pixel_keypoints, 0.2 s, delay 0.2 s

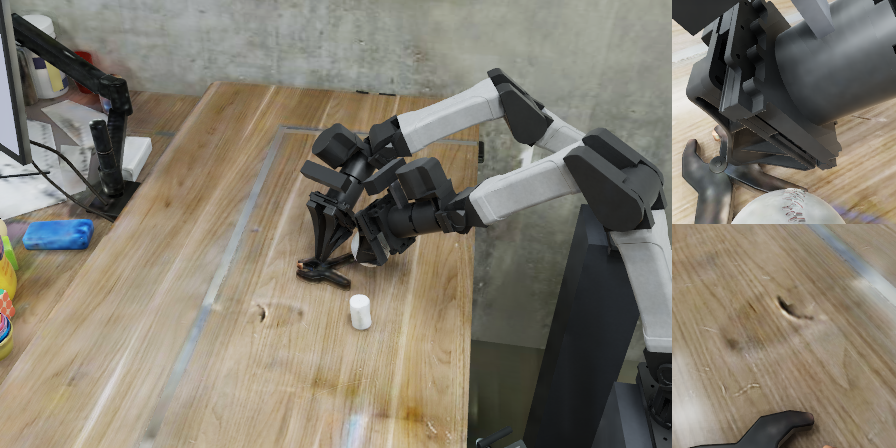R -26 58 1375, -49 85 -18, -80 -36 49, 11. L 68 46 1334, -66 13 74, 61 -48 63, 69. Camera 903, 0 -80 -60

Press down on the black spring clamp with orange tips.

R516471503492557503479547503 L585544511551542509526574514
